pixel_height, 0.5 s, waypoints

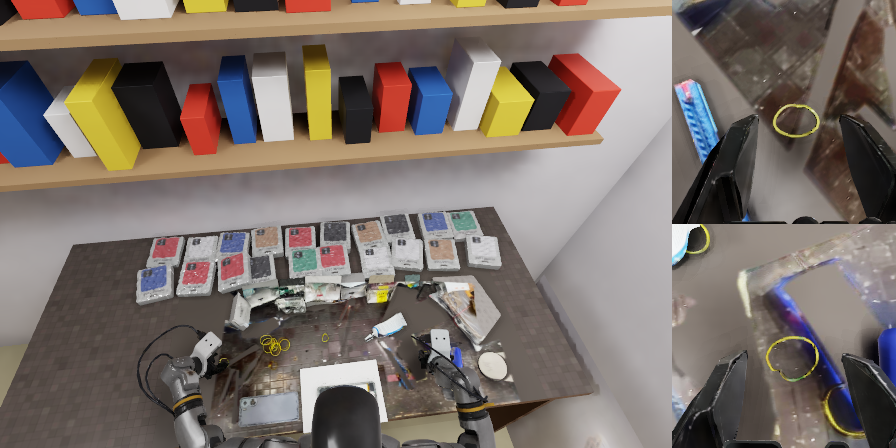R 274 1042 371, 3 81 58, 100 0 -6, 55. L -341 1043 355, 34 83 44, 80 -1 -59, 45. Camera 1079, 0 77 64, 100 0 0

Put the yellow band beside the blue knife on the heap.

R428356014500521501501 L223363009499500501501
